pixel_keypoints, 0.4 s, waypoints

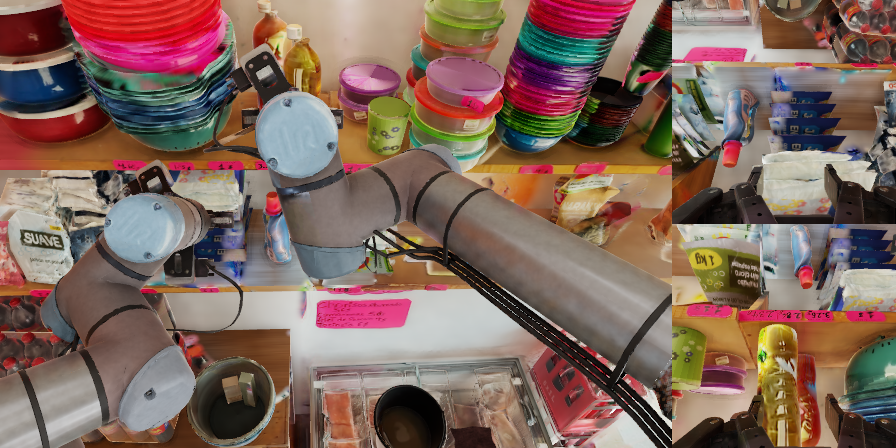R -70 -174 686, -11 -31 94, -99 3 -11, 60. L -246 -10 782, -10 -5 99, -99 2 -10, 59. Camera 863, 5 -71 -70

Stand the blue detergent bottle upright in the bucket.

R484247387499244402448245398 L441539666418505629458499634
